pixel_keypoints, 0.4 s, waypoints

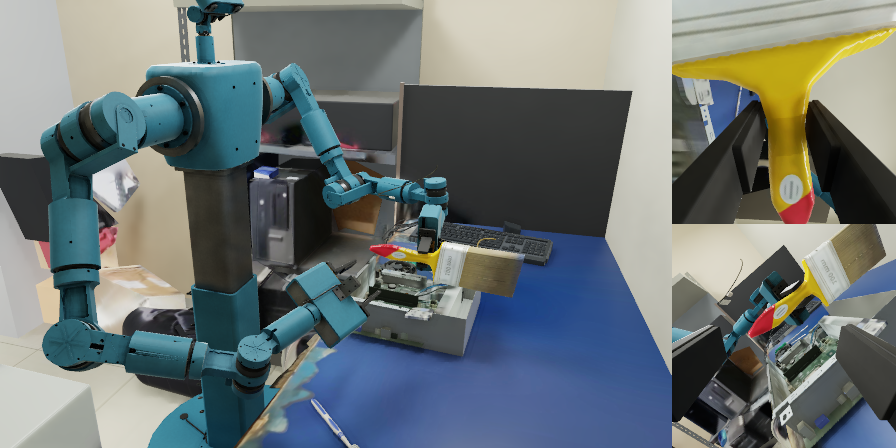R 53 116 1070, 63 -32 71, 61 77 -19, 72. L 197 75 1185, -28 37 -89, -2 -92 -38, 27. Camera 671, 0 -94 -34

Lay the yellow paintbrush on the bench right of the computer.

R532609544548542536564599566 L593519500587543504586555496
